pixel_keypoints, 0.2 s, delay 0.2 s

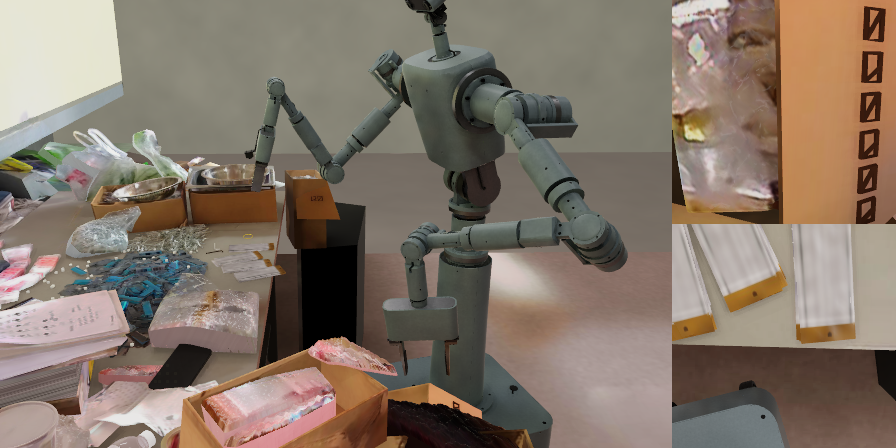R -254 -131 2044, -24 92 31, -9 -34 94, 88. L 207 326 1455, 15 89 43, 97 -6 -22, 88. Base. Head 0 38. Camera 821, 0 -94 -34

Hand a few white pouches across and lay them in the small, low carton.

R429386500 L585649500616713499566713500 B520498504
